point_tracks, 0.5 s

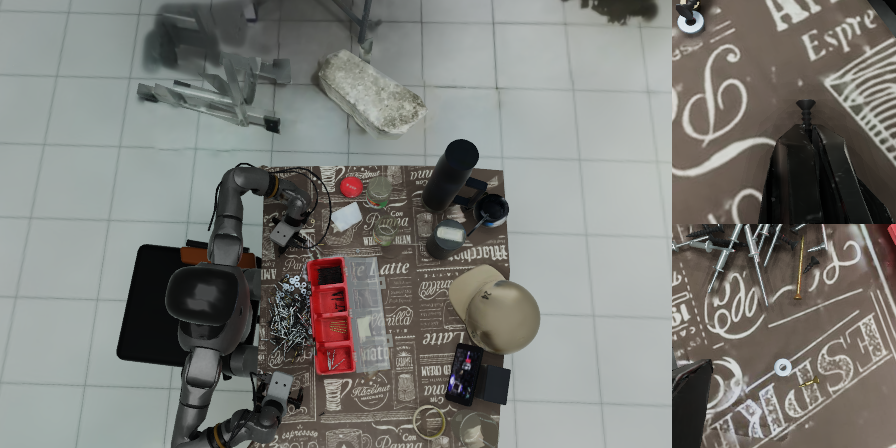R -131 407 1323, 16 -26 95, 95 30 -7, 82. L -155 76 1495, -33 79 51, -88 -46 14, 2. Camera 1476, -1 -25 -97
0: (271.4, 412.8, 1.209)
1: (265.6, 377.6, 1.327)
2: (303.4, 390.7, 1.319)
10: (294.1, 216.9, 1.434)
11: (278.7, 248.6, 1.496)
12: (285.2, 252.1, 1.493)

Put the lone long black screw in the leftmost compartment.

0: (271.3, 412.9, 1.209)
1: (265.6, 377.6, 1.327)
2: (303.4, 390.6, 1.319)
10: (294.5, 214.5, 1.406)
11: (278.7, 246.8, 1.469)
12: (284.9, 250.1, 1.467)
